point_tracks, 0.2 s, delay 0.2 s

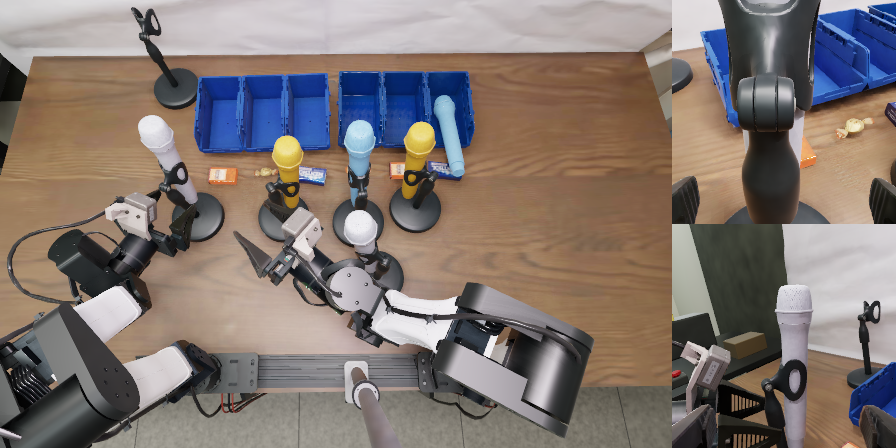R -124 -3 574, -77 -64 3, 59 -70 41, 65. L -309 -39 708, 37 -78 51, 93 35 -13, 75. Camera 791, -1 -30 -95
0: (315.3, 271.5, 0.570)
1: (236.2, 241.6, 0.556)
2: (273.6, 203.3, 0.591)
10: (133.0, 254.9, 0.647)
11: (195.7, 212.1, 0.702)
12: (152.3, 194.8, 0.715)

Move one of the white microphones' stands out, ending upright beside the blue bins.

0: (318.2, 277.8, 0.582)
1: (239.5, 252.0, 0.569)
2: (275.0, 212.3, 0.604)
10: (136.7, 250.2, 0.652)
11: (197.6, 207.6, 0.711)
12: (153.8, 192.1, 0.722)
